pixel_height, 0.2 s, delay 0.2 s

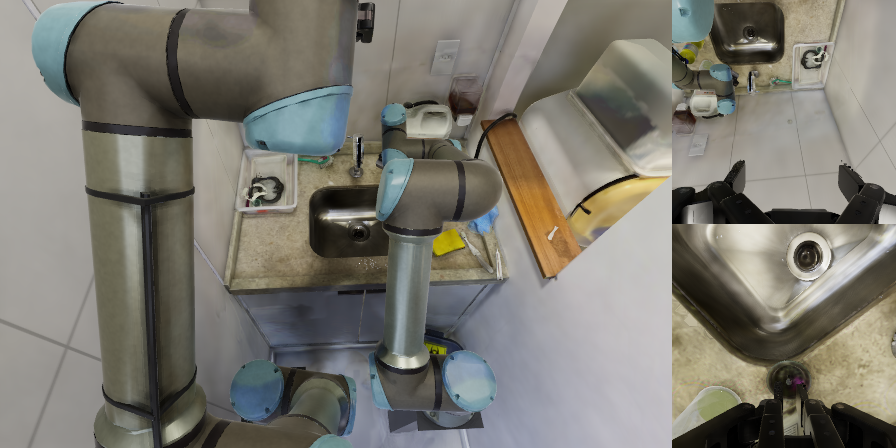R 208 997 878, 15 98 14, -79 4 61, 15. L -37 273 489, -8 71 70, -100 -10 -2, 88. Camera 1062, -1 84 55, 100 2 0

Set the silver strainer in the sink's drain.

R396176039500500500499 L313039789500500500500
